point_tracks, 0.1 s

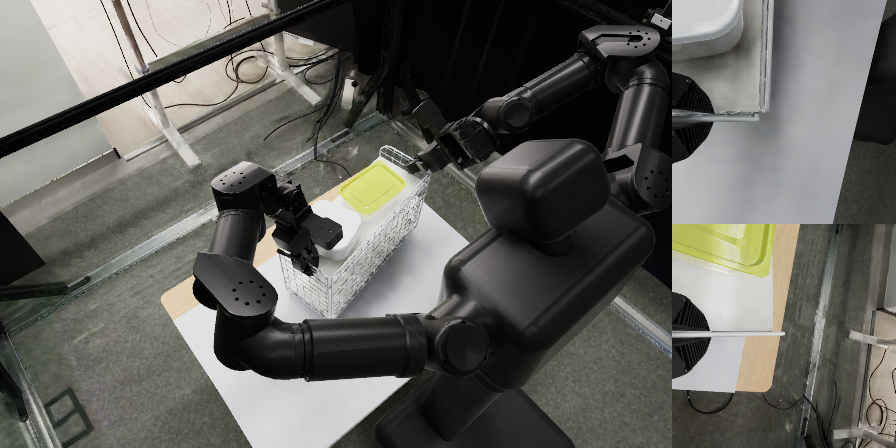R 191 -150 1252, -45 15 88, 63 -65 43, 5. L -60 99 1082, 19 69 70, -63 63 -45, 5. Camera 1208, 0 -56 -83
0: (440.1, 153.1, 1.146)
1: (407.6, 168.7, 1.247)
2: (413.0, 163.0, 1.257)
10: (295.6, 232.0, 0.998)
11: (305.4, 272.2, 1.076)
12: (312.7, 264.8, 1.087)

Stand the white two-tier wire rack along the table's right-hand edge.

0: (442.8, 148.8, 1.154)
1: (410.0, 165.9, 1.253)
2: (413.8, 161.1, 1.262)
10: (310.6, 236.9, 0.989)
11: (321.5, 275.3, 1.071)
12: (326.7, 268.8, 1.080)
